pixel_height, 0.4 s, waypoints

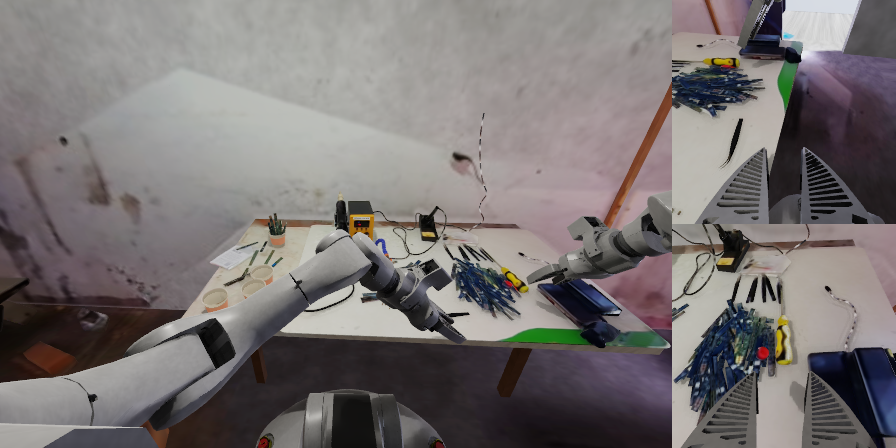R 579 490 608, -5 83 56, 100 6 0, 64. L 277 522 466, 71 69 10, 14 0 -99, 44. Base. Camera 583, 0 45 89, 100 1 0

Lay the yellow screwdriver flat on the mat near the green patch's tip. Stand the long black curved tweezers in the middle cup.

R544280092500500500499 L454330061500500500499 B520502500
